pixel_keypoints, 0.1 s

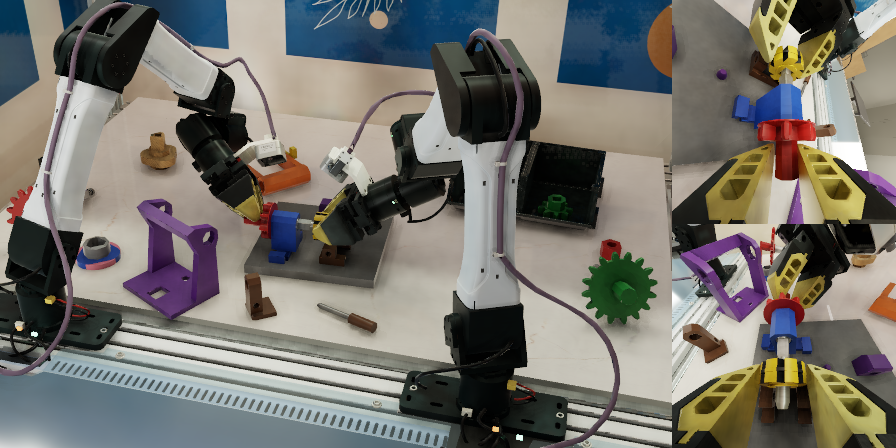R -19 1 1316, -85 36 38, 21 -44 87, 43. L -122 -12 1338, 58 77 -28, -15 -23 -96, 20. Camera 756, 0 -85 -52

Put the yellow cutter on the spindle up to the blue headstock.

R551454499480501514483492485 L380401500420485507423491493
